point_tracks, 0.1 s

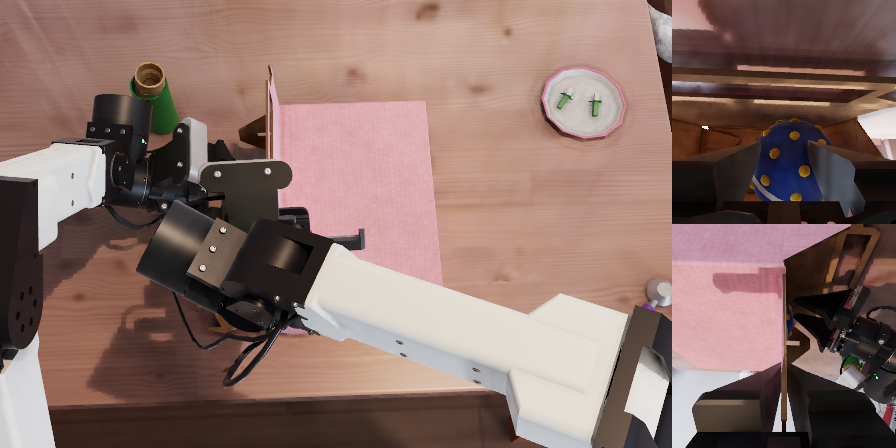R -59 -1 770, 1 -30 95, -100 5 3, 3. L -86 -26 931, 88 13 46, -8 -91 41, 42. Camera 885, 0 -39 -92
0: (262.7, 266.4, 0.655)
1: (286.5, 222.7, 0.770)
2: (263.2, 224.0, 0.770)
10: (162.7, 186.8, 0.876)
11: (261.8, 178.6, 0.944)
12: (264.3, 225.8, 0.918)

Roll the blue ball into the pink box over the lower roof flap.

0: (262.7, 266.4, 0.655)
1: (285.1, 222.8, 0.770)
2: (264.5, 223.9, 0.770)
10: (158.5, 191.3, 0.880)
11: (257.3, 182.5, 0.948)
12: (259.5, 229.8, 0.923)
